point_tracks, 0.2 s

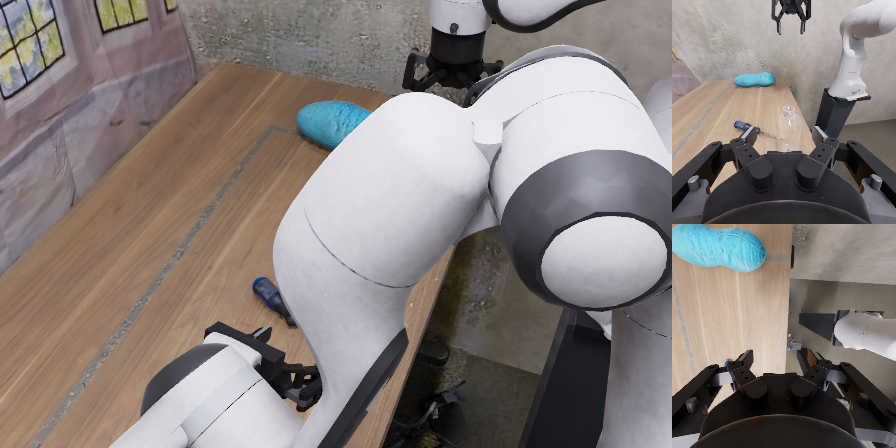R 175 -169 1086, 2 73 68, 95 20 -24, 85. L -53 163 927, 44 -25 86, 87 34 -35, 85. Camera 926, 0 -74 -68
0: (457.2, 43.9, 1.004)
1: (416.1, 108.6, 1.099)
2: (483.3, 120.1, 1.074)
10: (245.8, 389.4, 0.823)
11: (330.8, 364.0, 0.908)
12: (262.6, 332.1, 0.945)

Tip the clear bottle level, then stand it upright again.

10: (243.5, 390.3, 0.809)
11: (331.6, 366.9, 0.892)
12: (263.1, 334.1, 0.932)
